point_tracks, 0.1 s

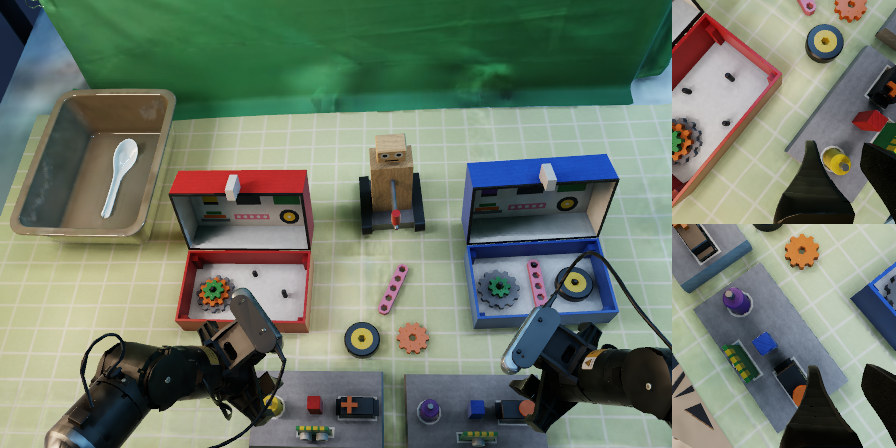R 247 194 737, -27 23 93, 61 -71 35, 39. L -93 193 754, 43 22 88, 57 69 -45, 40. Camera 851, -8 -49 -87
0: (592.3, 376.0, 0.625)
1: (516.4, 393.1, 0.727)
2: (539.0, 356.0, 0.748)
10: (208.4, 370.9, 0.649)
11: (277.2, 388.9, 0.741)
12: (254.1, 352.6, 0.768)

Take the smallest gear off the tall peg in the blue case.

0: (596.5, 358.0, 0.629)
1: (518.9, 367.2, 0.737)
2: (554.2, 333.1, 0.754)
10: (201.3, 355.8, 0.651)
11: (272.1, 364.9, 0.749)
12: (237.0, 331.9, 0.774)
